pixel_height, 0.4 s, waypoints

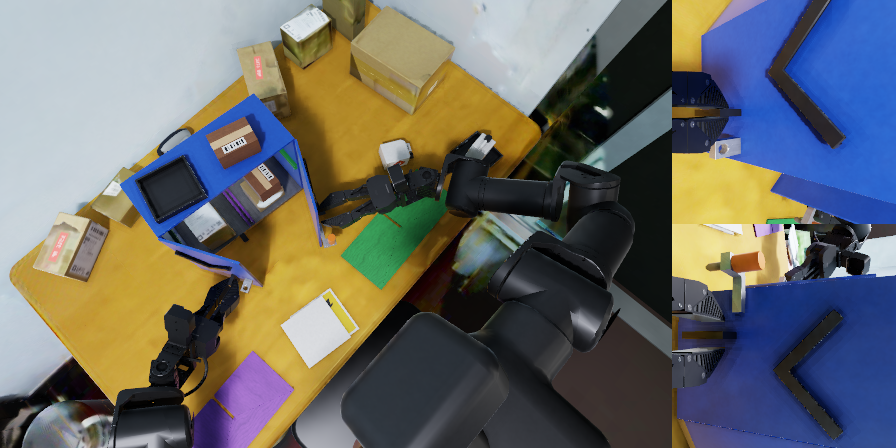R -26 954 328, -93 26 -27, -28 0 96, 29. L -241 952 156, 25 57 78, 95 0 -31, 9. Camera 1028, 0 95 31, 100 0 0

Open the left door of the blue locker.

R325216073500500500501 L225293076500518500496
